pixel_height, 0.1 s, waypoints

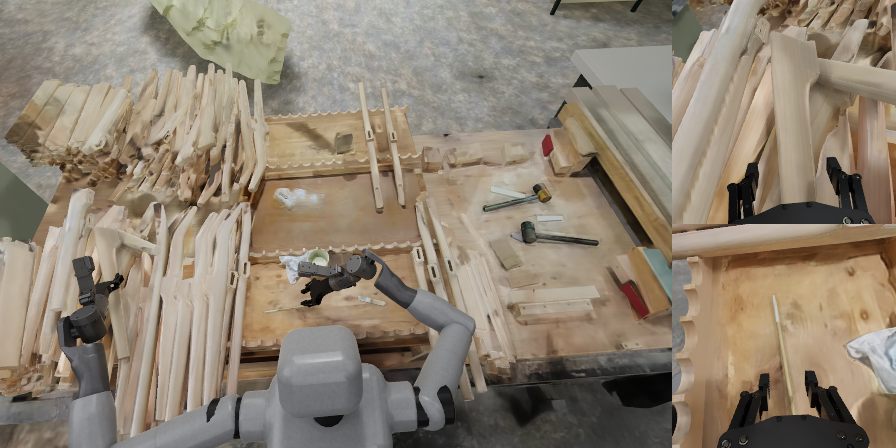R -110 1124 462, -72 69 -7, -4 6 100, 35. L -723 1006 470, -41 54 74, 90 14 40, 68. Camera 1206, 0 83 56, 100 0 0

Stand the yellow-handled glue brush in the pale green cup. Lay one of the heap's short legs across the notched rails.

R295302063503488493490 L104280200500500500499
